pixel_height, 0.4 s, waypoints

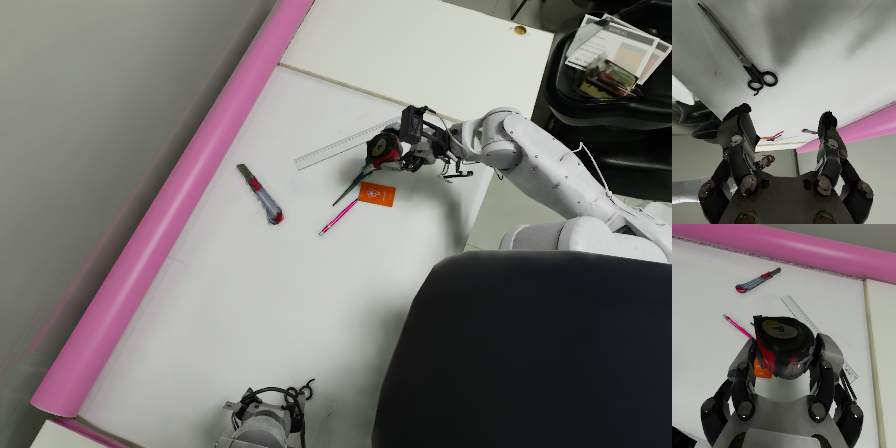R 107 788 501, -89 42 15, 14 -6 99, 75. L -114 831 -7, -2 93 36, -98 -10 19, 83. Camera 917, 0 92 38, 100 0 0

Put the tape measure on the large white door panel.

R408101126504557507460 L275406070494466489501
